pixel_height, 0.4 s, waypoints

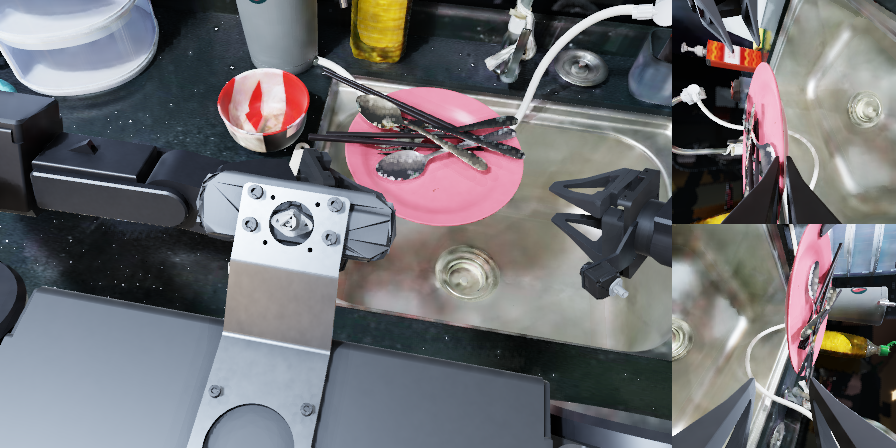R 256 540 371, -67 44 60, -28 -90 35, 42. L 44 554 385, 90 35 25, -27 91 -32, 5. Camera 660, 0 84 54, 100 0 0

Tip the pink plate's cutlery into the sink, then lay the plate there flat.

R562204127504492494499 L388202103501503499495
